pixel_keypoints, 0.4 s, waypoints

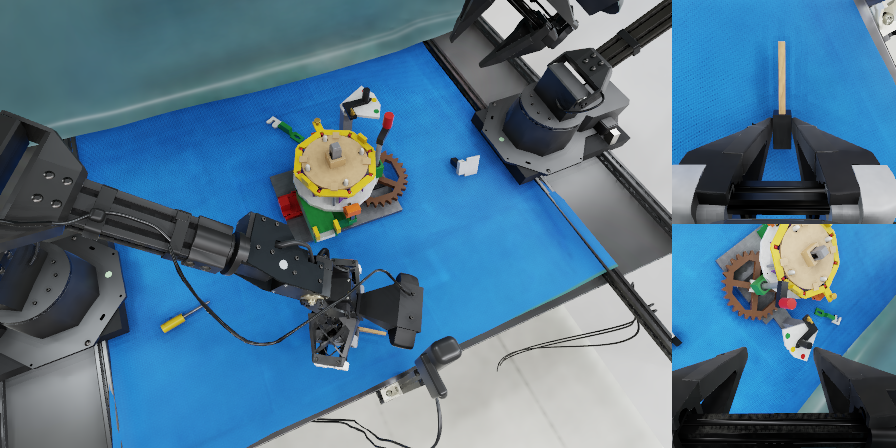R 193 -248 525, -57 53 63, -81 -47 -35, 52. L 20 163 604, 22 48 85, -16 88 -46, 13. Camera 646, 2 -46 -89

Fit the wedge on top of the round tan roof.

R718125501656259502619207499 L477454421497522447497504438
